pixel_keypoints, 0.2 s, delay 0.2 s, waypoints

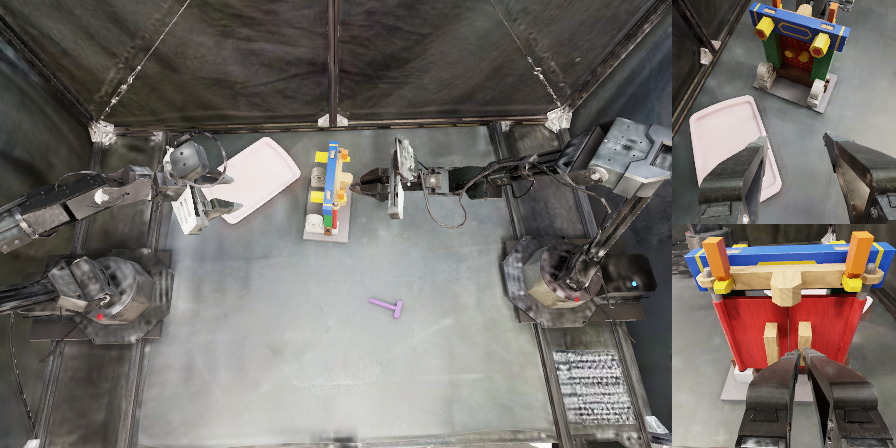R 41 -84 855, -96 2 26, 8 -93 36, 0. L -195 -58 733, 71 -3 71, 36 87 -32, 50. Camera 869, 1 -35 -94

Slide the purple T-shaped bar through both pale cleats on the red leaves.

R595448452538461469539449469 L334452500404480499393430501
